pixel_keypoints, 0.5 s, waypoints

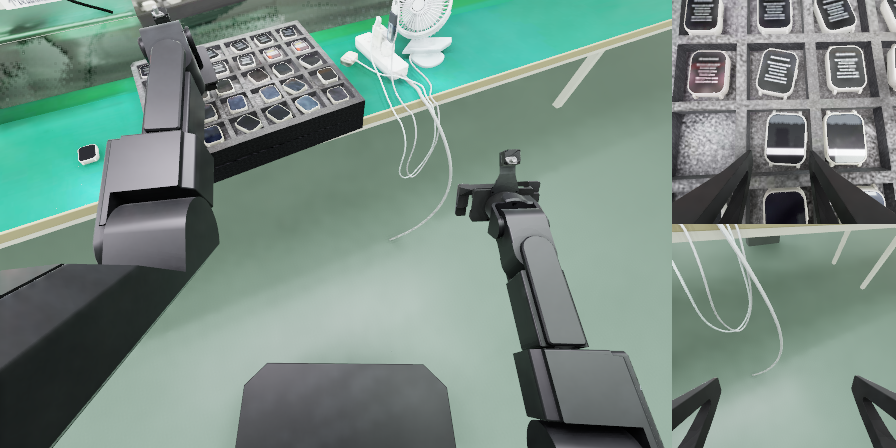R 320 -77 635, 13 -47 87, 99 -2 -16, 99. L -296 -282 624, -23 -5 97, 91 -36 20, 45. Base. Camera 428, 0 -50 -87

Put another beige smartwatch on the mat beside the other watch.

R670484500620448500679445500 L348266519376299515348310516 B500500500
